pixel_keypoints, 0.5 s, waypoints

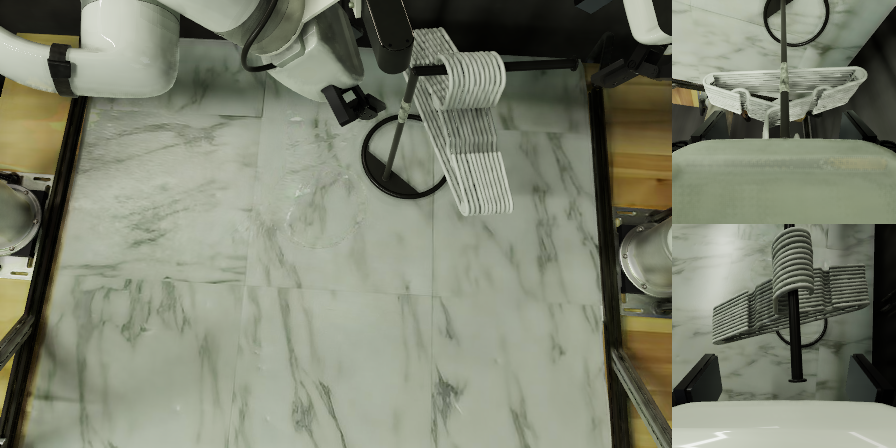R 282 -199 673, -55 29 78, -6 -95 31, 89. L 32 -170 687, 52 11 84, -24 -93 27, 89. Camera 968, 1 -30 -95

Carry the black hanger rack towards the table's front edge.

R858138512761291508742167507 L489216511534215509558337509
